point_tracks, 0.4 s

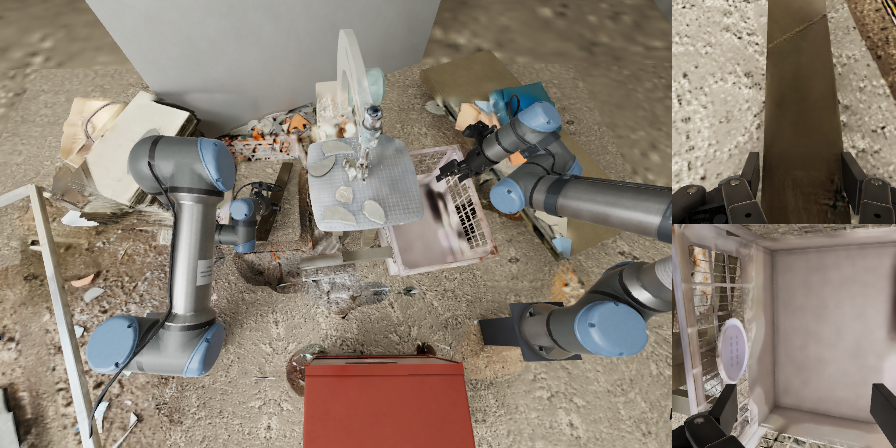R 364 -143 884, -35 32 88, 92 -4 38, 87. L -286 -90 1219, 12 -13 98, 97 22 -9, 56. Camera 1143, 1 -38 -92
0: (477.3, 160.8, 0.779)
1: (434.8, 180.0, 0.864)
2: (460.0, 180.5, 0.905)
10: (261.9, 205.8, 1.101)
11: (280.4, 205.8, 1.216)
12: (264.3, 202.2, 1.223)

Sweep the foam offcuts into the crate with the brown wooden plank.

0: (477.3, 160.7, 0.779)
1: (434.8, 179.9, 0.864)
2: (460.0, 180.5, 0.904)
10: (265.2, 193.8, 1.023)
11: (278.7, 194.8, 1.141)
12: (270.2, 194.0, 1.143)
